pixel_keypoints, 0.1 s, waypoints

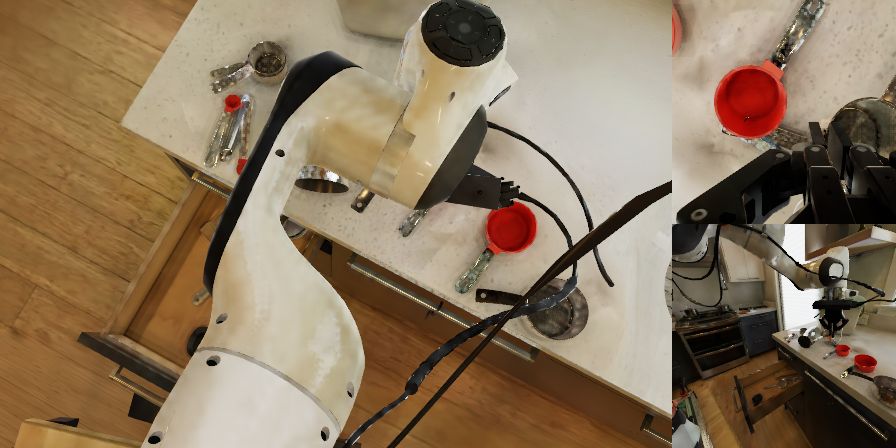R 113 -93 826, 3 19 98, -99 -15 6, 7. Camera 884, 1 -19 -98

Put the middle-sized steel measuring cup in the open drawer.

R595354491588403493572399491
